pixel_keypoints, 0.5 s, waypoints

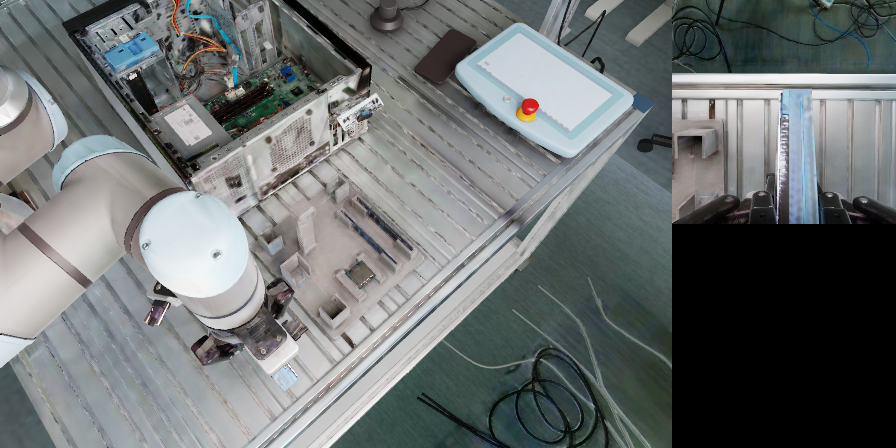R -109 151 654, 1 46 89, -75 59 -30, 29. Camera 770, -2 -46 -89

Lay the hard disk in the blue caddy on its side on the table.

R375617600418684540407699553
